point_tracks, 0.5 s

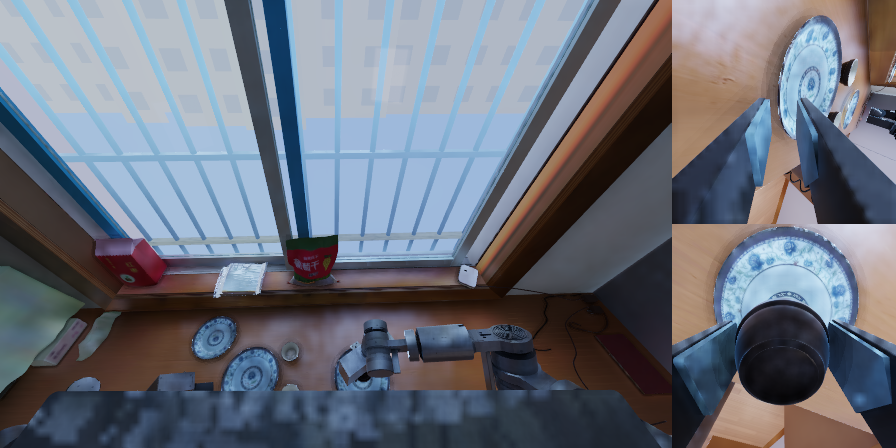R 80 435 687, -2 74 67, 84 -35 41, 58. L -383 493 675, 65 34 68, 65 -71 -27, 18. Base. Camera 880, 1 -74 -68
0: (367.2, 354.5, 0.606)
1: (352.1, 376.8, 0.671)
2: (372.9, 360.9, 0.703)
10: (158.5, 397.9, 0.594)
11: (209.5, 387.6, 0.670)
12: (203.1, 394.1, 0.680)
base: (0.000, 0.000, 0.000)

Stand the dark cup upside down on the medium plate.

0: (366.8, 361.0, 0.646)
1: (353.7, 380.5, 0.713)
2: (371.6, 366.7, 0.742)
10: (173.7, 395.1, 0.619)
11: (221.1, 385.5, 0.695)
12: (215.0, 391.5, 0.705)
